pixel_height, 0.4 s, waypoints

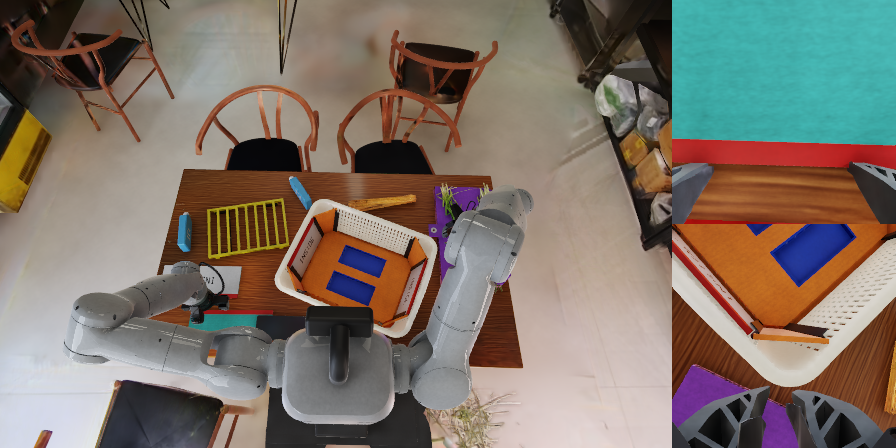R 312 1079 517, -37 92 11, -37 -26 89, 16. L -426 1291 372, 0 100 1, -100 0 -3, 78. Camera 1305, -1 89 47, 100 2 0

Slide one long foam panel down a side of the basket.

R458228249475551522501 L207324014499475500501
